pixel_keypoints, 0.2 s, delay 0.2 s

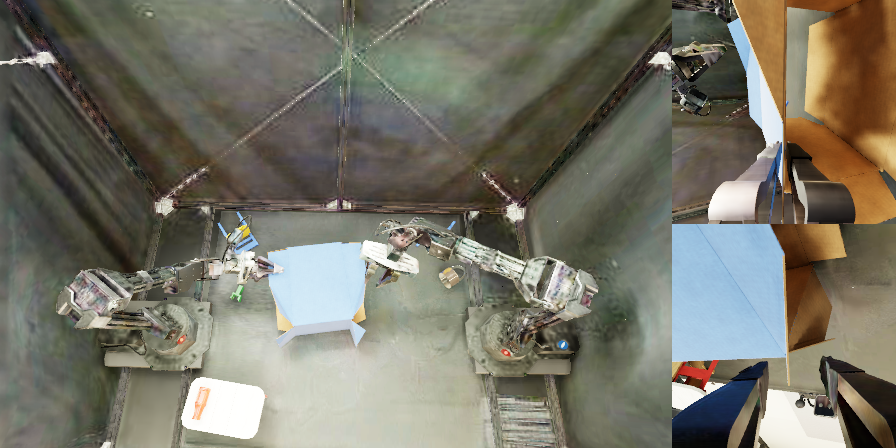R 94 150 1073, -38 64 67, 92 36 18, 26. L -158 129 1143, 94 2 33, -31 45 84, 2. Camera 1239, 1 -44 -90

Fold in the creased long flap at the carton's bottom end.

R556545501525579500544589502 L400570500443570497444568503
